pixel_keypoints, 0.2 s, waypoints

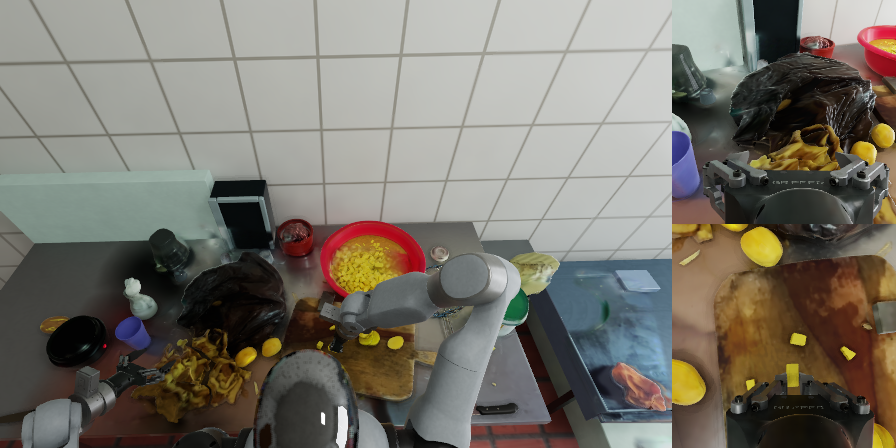R -11 401 1119, -23 59 78, 33 -70 63, 15. L -509 379 1002, 29 -17 94, 94 22 -25, 102. Camera 1173, -1 -68 -74

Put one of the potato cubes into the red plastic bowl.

R506663492495687495498676489
